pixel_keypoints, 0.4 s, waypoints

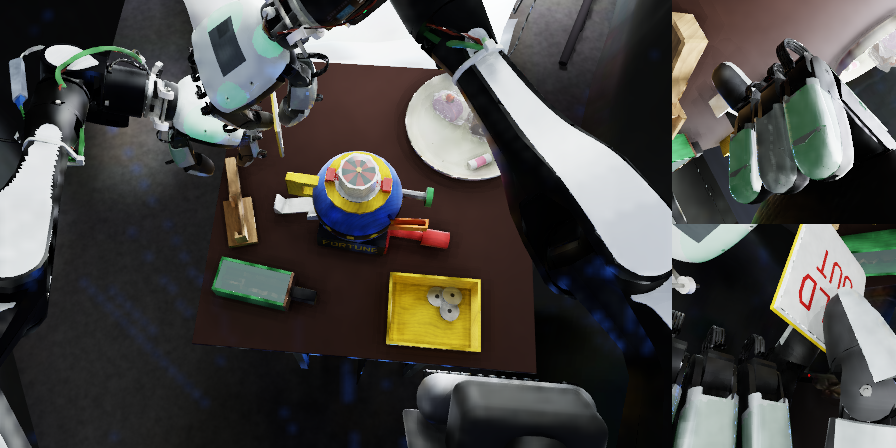R -67 -116 623, 18 80 58, 98 -18 -5, 4, tips 46 86 64, 46 58 68, 21 76 6, 35 74 -10, 48 73 -25. L -162 -89 815, 12 77 62, 98 -20 5, 33, tips 31 -100 73, 31 -40 76, 20 -73 13, 36 -71 1, 49 -73 -16. Camera 767, 0 -35 -94

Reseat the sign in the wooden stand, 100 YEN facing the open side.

R367246544393398539409393539t500500500i500500500 L327289487381390490342412486t500500500i500500500
